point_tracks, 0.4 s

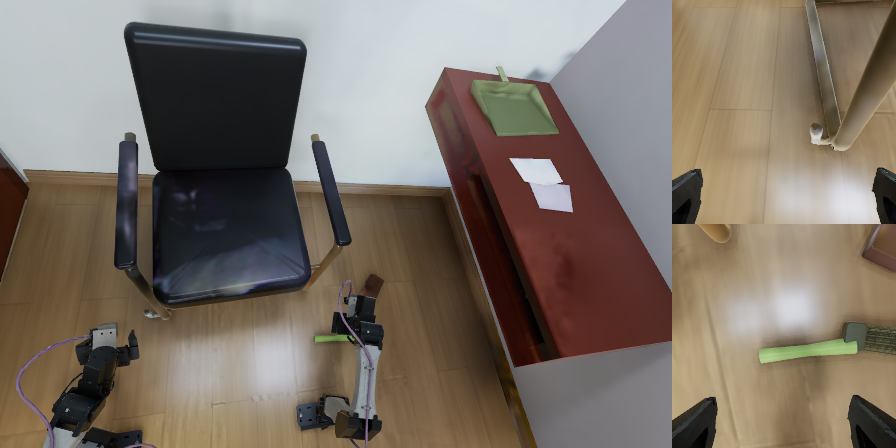R 29 342 1240, -28 13 95, 95 17 26, 68. L -636 322 1012, -31 -44 84, 94 -3 33, 90. Camera 1460, 26 -48 -84
0: (355.9, 326.6, 1.126)
1: (332.4, 320.3, 1.229)
2: (356.0, 322.8, 1.252)
10: (103.5, 369.3, 0.911)
11: (135.4, 333.8, 1.030)
12: (91.3, 339.1, 0.994)

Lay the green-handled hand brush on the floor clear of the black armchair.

0: (353.7, 329.7, 1.170)
1: (336.4, 321.2, 1.284)
2: (354.2, 337.2, 1.282)
